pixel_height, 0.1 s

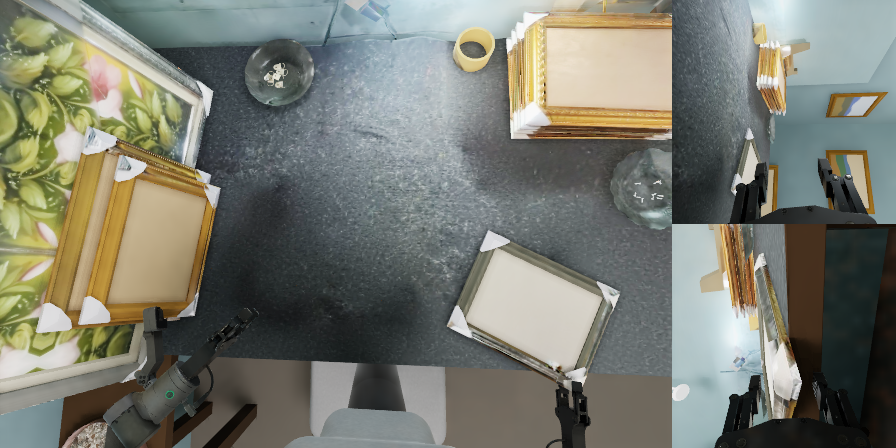R 410 872 -238, 10 16 98, -1 99 -16, 50. L -231 658 -75, 71 14 69, 10 -99 10, 49. Camera 880, -11 99 13, 99 11 0

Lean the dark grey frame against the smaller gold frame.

R571383010501501500458 L248316222500500500501
